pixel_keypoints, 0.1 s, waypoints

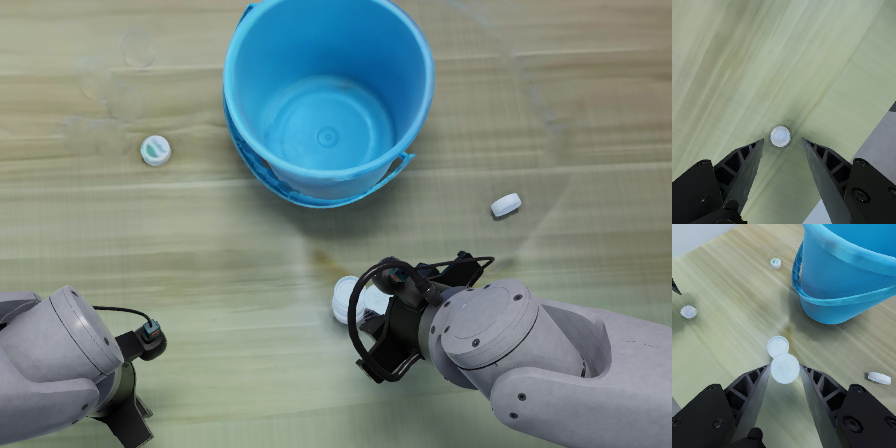R 46 74 986, -35 -11 93, 69 -70 18, 31. L -221 172 1024, 1 25 97, 59 78 -21, 45. Camera 1097, 0 -26 -97

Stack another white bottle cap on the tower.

R596659496525647496556598496 L245737502294796501257714502
